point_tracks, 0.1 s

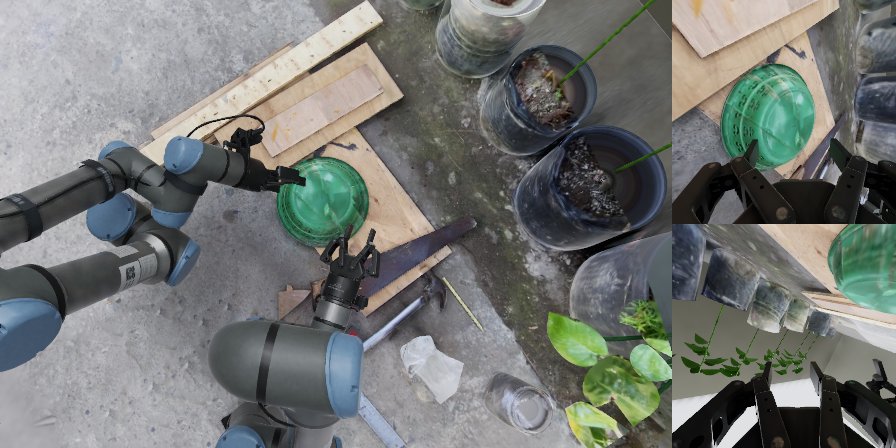R 57 15 994, 33 -92 21, -88 -22 42, 50. L -109 -95 1096, 66 14 74, 75 -12 -65, 88. Camera 1202, 0 -17 -99
0: (343.8, 280.9, 0.968)
1: (375.4, 234.2, 0.979)
2: (347.2, 227.2, 1.009)
10: (254.0, 175.4, 1.007)
11: (307.6, 181.9, 1.062)
12: (277.8, 189.5, 1.131)

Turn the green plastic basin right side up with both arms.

0: (343.8, 280.9, 0.968)
1: (375.5, 234.2, 0.979)
2: (347.2, 227.2, 1.009)
10: (256.0, 196.2, 1.008)
11: (309.0, 192.7, 1.064)
12: (280.0, 204.6, 1.133)
